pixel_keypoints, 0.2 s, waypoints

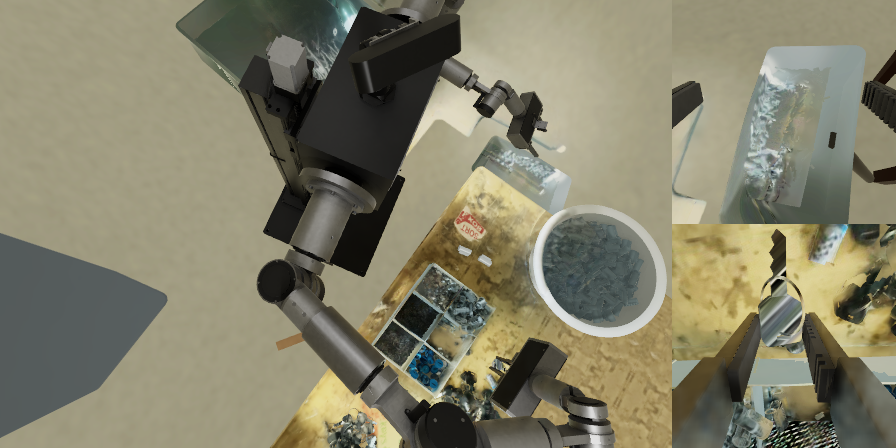R 386 337 844, 0 18 98, -62 78 -14, 23. L 712 -287 1229, 70 39 59, -38 91 -14, 92. Base. Head -40 52. Camera 972, 0 -18 -98

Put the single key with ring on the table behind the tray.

R682721547660699538655709542 L689349500 B500500501 E500500
